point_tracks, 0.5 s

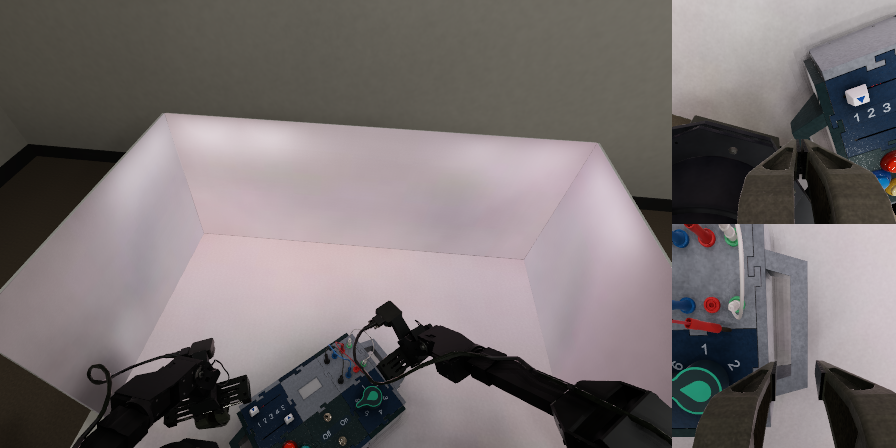R 141 312 797, -17 51 85, 80 -42 41, 27. L -226 388 693, 7 75 66, 96 -23 16, 0. Camera 927, 2 -68 -74
0: (417.3, 350.6, 0.695)
1: (390.3, 367.3, 0.787)
2: (405.5, 355.1, 0.806)
10: (202.5, 394.4, 0.614)
11: (227.2, 418.4, 0.695)
12: (216.9, 421.7, 0.692)

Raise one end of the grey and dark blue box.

0: (414.9, 353.5, 0.715)
1: (389.1, 369.2, 0.807)
2: (403.7, 357.5, 0.827)
10: (202.6, 394.4, 0.614)
11: (227.3, 418.5, 0.695)
12: (216.8, 421.8, 0.692)
